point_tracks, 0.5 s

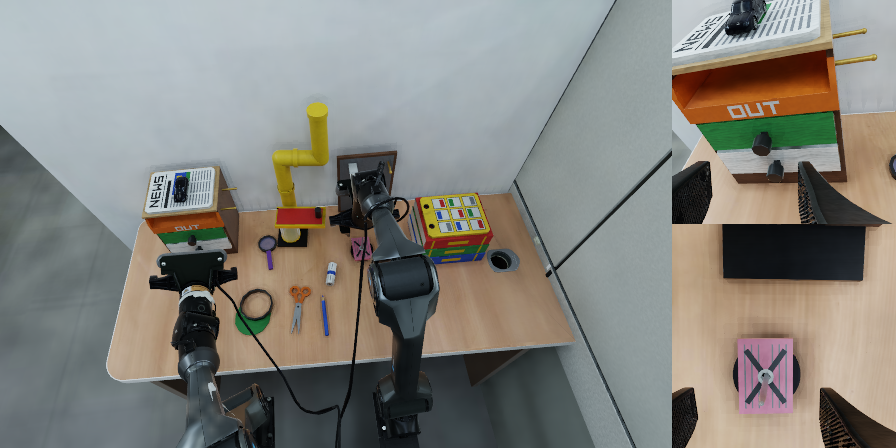R 67 14 968, 1 41 91, 99 -10 3, 69. L -305 73 828, -31 -48 82, 95 -7 31, 49. Camera 916, -2 -55 -83
0: (365.3, 208.2, 0.859)
1: (345.2, 231.2, 0.967)
2: (380.0, 227.5, 0.970)
10: (195.4, 292.7, 0.730)
11: (211.9, 256.2, 0.839)
12: (178.0, 259.4, 0.818)

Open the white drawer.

0: (365.2, 206.6, 0.851)
1: (344.7, 229.8, 0.960)
2: (379.9, 226.1, 0.963)
10: (182.4, 279.7, 0.784)
11: (207.6, 253.3, 0.899)
12: (178.3, 255.5, 0.889)
